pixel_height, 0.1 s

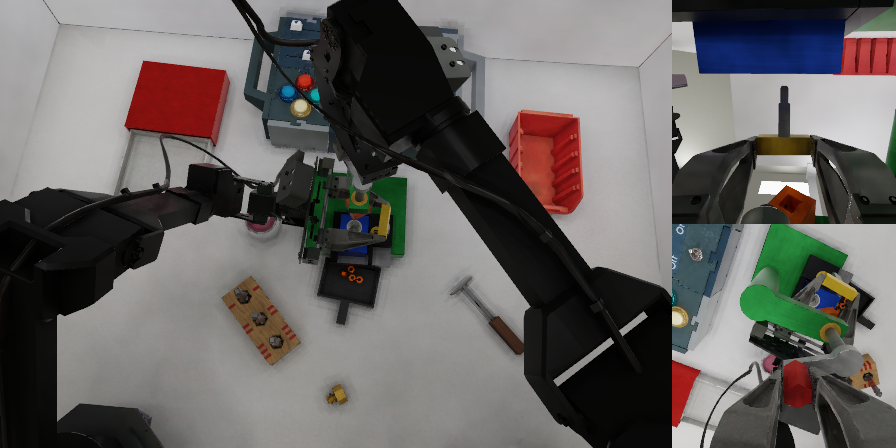R 21 503 249, 0 100 0, 34 0 -94, 18. L 71 651 204, 99 7 -15, 15 0 99, 46. Camera 774, 1 96 29, 100 -1 0

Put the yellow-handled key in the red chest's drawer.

R349145270500500500482 L364215129499498493454
